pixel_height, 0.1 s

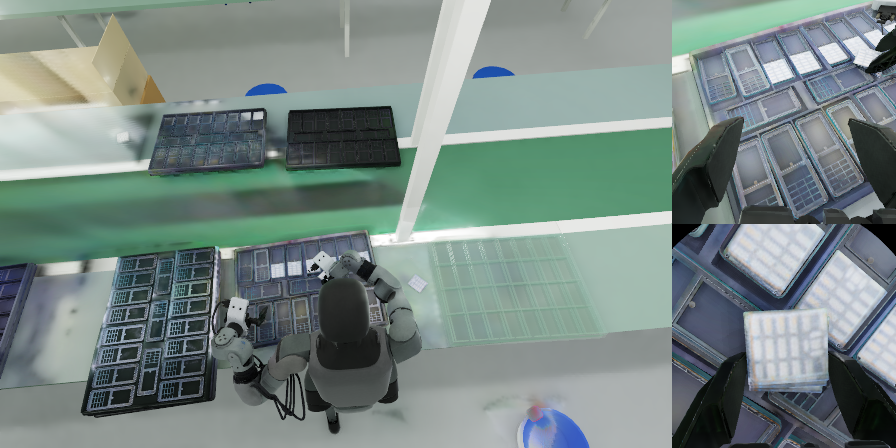R -50 1138 434, -23 95 23, 72 1 69, 55. L -279 1001 292, 25 56 79, 96 -2 -29, 75. Camera 1161, -2 87 50, 100 3 0

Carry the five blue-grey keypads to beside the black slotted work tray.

R330277027500500500511 L258302154498503501491
